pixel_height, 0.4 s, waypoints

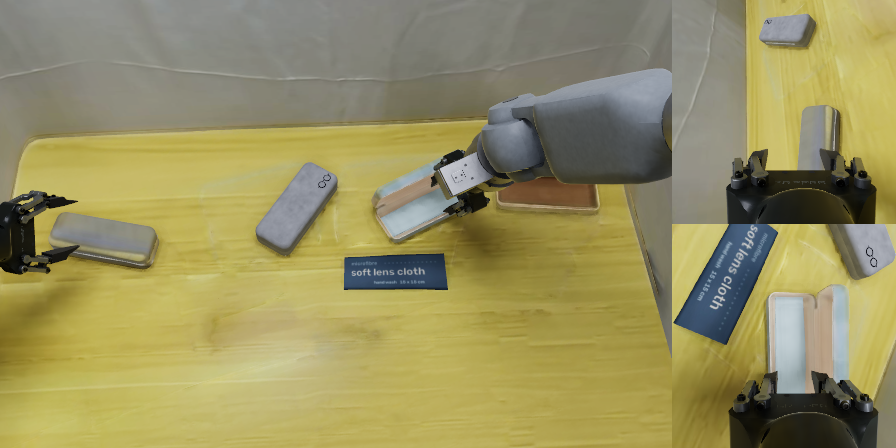R 165 980 574, -20 94 28, -44 -35 83, 41. L -369 888 476, 42 71 57, -4 64 -76, 64. Camera 1012, 0 88 47, 100 0 0

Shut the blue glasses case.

R457184090500500500459 L074225124500500500499
